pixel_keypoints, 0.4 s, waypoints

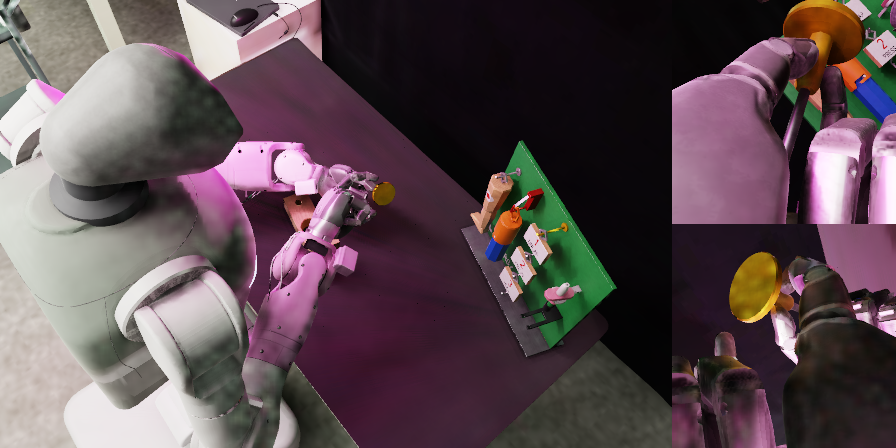R 79 -52 1143, 86 -19 47, -3 90 43, 63, tips -57 -60 201, -53 -136 201, -26 -78 97, -6 -81 91, 13 -87 80. L 89 -72 1183, 52 21 -83, 60 60 53, 9, tips -45 89 188, -46 107 190, -28 80 95, -8 83 91, 11 89 81. Camera 1156, 0 -51 -86

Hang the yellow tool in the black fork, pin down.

R500474511550429510548488512t500500500i500500500 L512437500544454498539446502t500499500i500500500m500500500r500500500
